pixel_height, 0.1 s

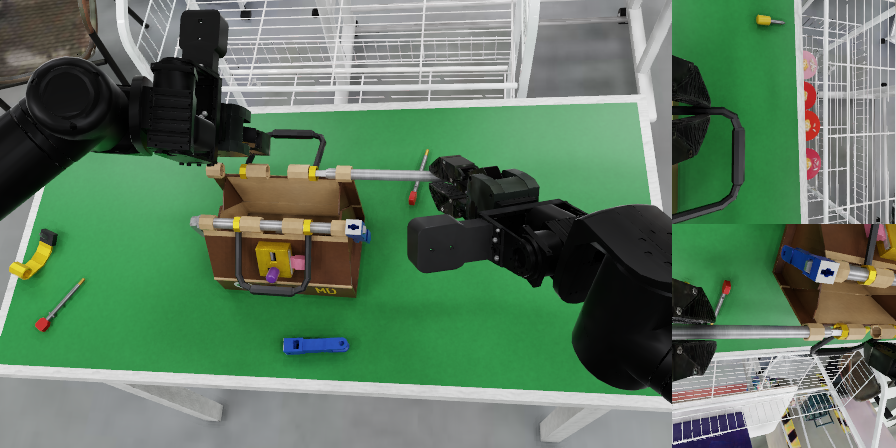R 14 715 384, -44 61 66, 8 -71 70, 14. L -239 730 461, 4 92 38, 99 1 -12, 8. Camera 915, -15 90 41, 99 16 0

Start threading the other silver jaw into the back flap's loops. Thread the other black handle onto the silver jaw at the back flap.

R433179200500500500486 L253149185500500500492
